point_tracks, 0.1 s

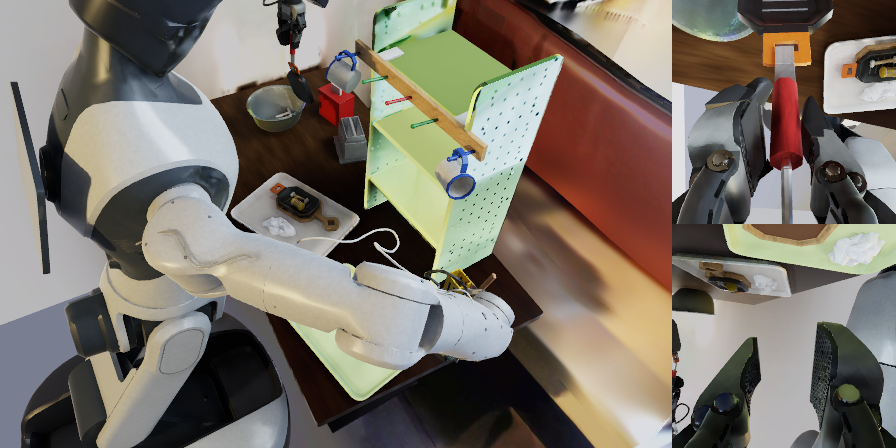R 118 176 1090, -51 1 86, -65 65 -39, 30. L -118 -489 1402, -5 71 70, 72 51 -47, 15. Camera 1077, 0 -65 -76
0: (430.3, 315.8, 0.986)
1: (399.5, 299.2, 1.099)
2: (385.1, 316.0, 1.080)
10: (291.8, -2.0, 1.318)
11: (296.8, 45.5, 1.393)
12: (288.0, 41.0, 1.410)

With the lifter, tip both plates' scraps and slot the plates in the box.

0: (430.3, 315.8, 0.986)
1: (399.6, 299.2, 1.100)
2: (385.0, 316.2, 1.080)
10: (297.1, 0.7, 1.309)
11: (298.6, 46.5, 1.392)
12: (294.5, 43.2, 1.402)
